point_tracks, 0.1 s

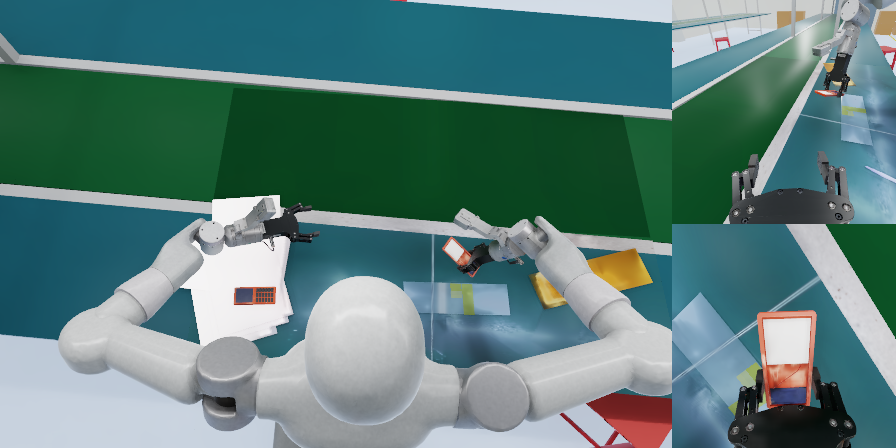R 378 105 1290, -32 26 91, 60 -69 41, 52. L -68 -7 1183, 92 -17 34, 30 88 -37, 69. Camera 1308, 2 -38 -92
0: (493.8, 251.9, 1.181)
1: (461.2, 269.6, 1.276)
2: (473.2, 251.4, 1.305)
10: (265.9, 229.7, 1.142)
11: (315.2, 236.5, 1.166)
12: (305.6, 206.9, 1.200)

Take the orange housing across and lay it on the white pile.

0: (491.0, 252.9, 1.167)
1: (455.3, 266.9, 1.259)
2: (464.0, 251.7, 1.285)
10: (270.1, 233.5, 1.146)
11: (319.2, 242.0, 1.165)
12: (310.8, 211.4, 1.200)
